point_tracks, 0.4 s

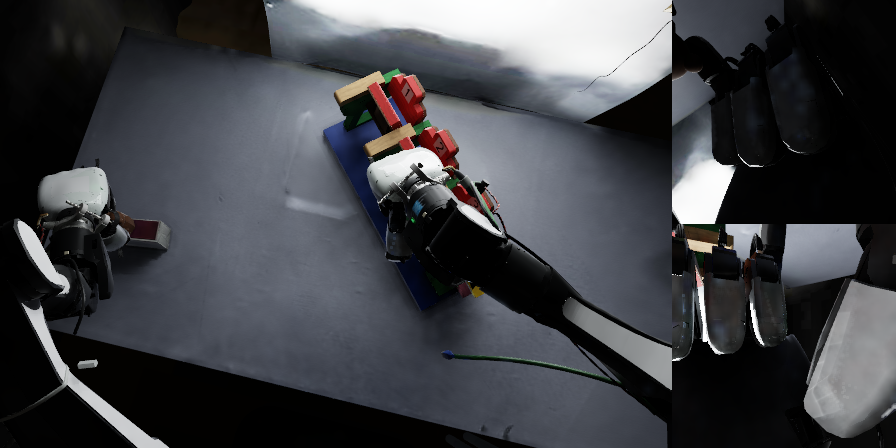R 81 8 798, -49 53 69, 14 83 -54, 56, tips 42 114 73, 47 31 80, 26 78 11, 41 75 -2, 54 74 -18. L -359 -6 906, 47 3 88, -37 -90 23, 28, tips 39 -98 75, 40 -43 78, 23 -72 15, 36 -75 1, 52 -72 -12. Camera 985, 0 -24 -97
0: (445.2, 180.6, 0.715)
1: (387.6, 207.7, 0.818)
2: (398.0, 252.7, 0.777)
3: (0.042, 0.114, 0.073)
4: (0.047, 0.031, 0.080)
5: (0.026, 0.078, 0.011)
6: (0.041, 0.075, -0.002)
7: (0.054, 0.074, -0.018)
10: (45.9, 216.8, 0.801)
11: (110.6, 207.0, 0.912)
12: (118.8, 233.5, 0.901)
13: (0.039, -0.098, 0.075)
14: (0.040, -0.043, 0.078)
15: (0.023, -0.072, 0.015)
16: (0.036, -0.075, 0.001)
17: (0.052, -0.072, -0.012)

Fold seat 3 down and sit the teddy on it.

0: (510.8, 210.0, 0.687)
1: (440.6, 204.9, 0.801)
2: (443.2, 276.9, 0.755)
3: (0.040, 0.124, 0.073)
4: (0.045, 0.019, 0.081)
10: (45.9, 216.8, 0.801)
11: (112.9, 214.6, 0.909)
12: (116.4, 225.7, 0.904)
